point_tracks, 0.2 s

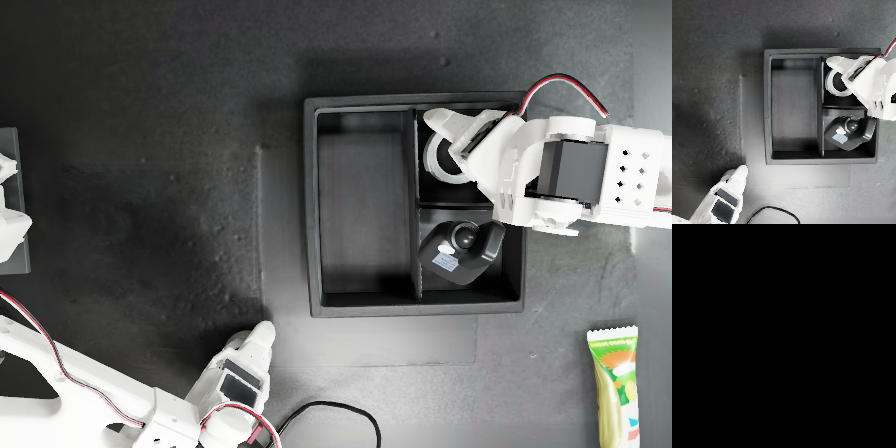R 108 -51 495, -8 -10 99, 71 69 12, 56. L -78 114 519, -2 -12 99, -58 81 9, 41. Camera 522, 3 10 -99
0: (531.0, 158.9, 0.376)
1: (439.2, 125.4, 0.490)
2: (505.0, 193.3, 0.500)
10: (216.9, 426.1, 0.400)
11: (220.8, 391.5, 0.522)
12: (262.8, 333.1, 0.516)

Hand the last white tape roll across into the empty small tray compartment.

0: (560.1, 165.6, 0.353)
1: (446.7, 124.5, 0.465)
2: (520.2, 201.9, 0.478)
10: (220.3, 425.5, 0.397)
11: (229.9, 381.8, 0.518)
12: (259.0, 341.3, 0.515)
